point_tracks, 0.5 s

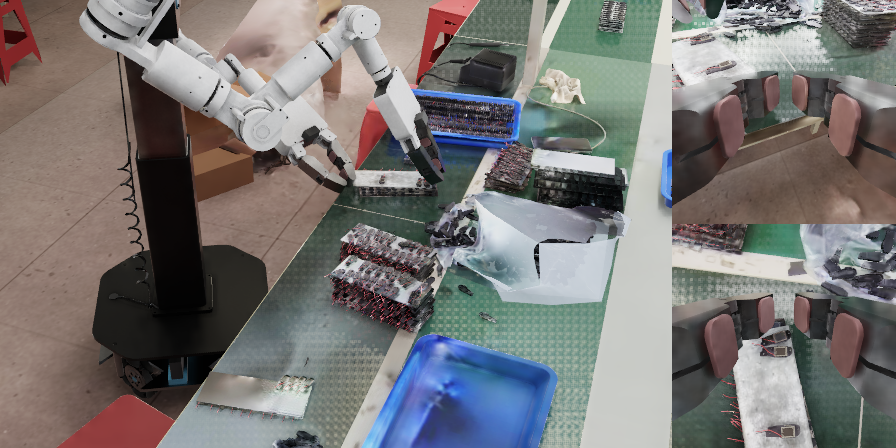R 254 -120 2078, 49 78 39, -25 56 -79, 31. L 28 -99 2095, 66 71 -23, -67 44 -59, 25. Base. Camera 1131, 0 -83 -56
0: (416.1, 136.4, 2.031)
1: (439.6, 170.7, 2.098)
2: (436.4, 181.2, 2.058)
10: (315.6, 151.4, 2.122)
11: (341.1, 188.3, 2.081)
12: (353.0, 181.0, 2.108)
base: (0.000, 0.000, 0.000)

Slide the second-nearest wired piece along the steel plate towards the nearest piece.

0: (414.6, 137.7, 2.034)
1: (438.0, 172.0, 2.101)
2: (434.8, 182.5, 2.061)
10: (315.7, 151.3, 2.122)
11: (341.2, 188.2, 2.082)
12: (353.1, 181.0, 2.108)
